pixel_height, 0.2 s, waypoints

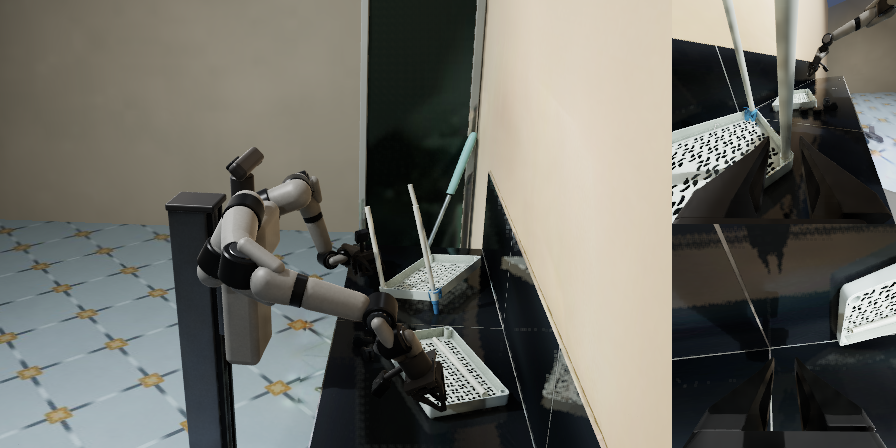R 213 801 1141, 52 85 1, 16 -11 98, 25. L 129 843 1896, 36 -9 -93, -92 14 -37, 36. Base. Camera 925, 0 34 94, 100 0 0

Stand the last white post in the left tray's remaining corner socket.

R441402124500500500499 L378269079505503505501 B500500500
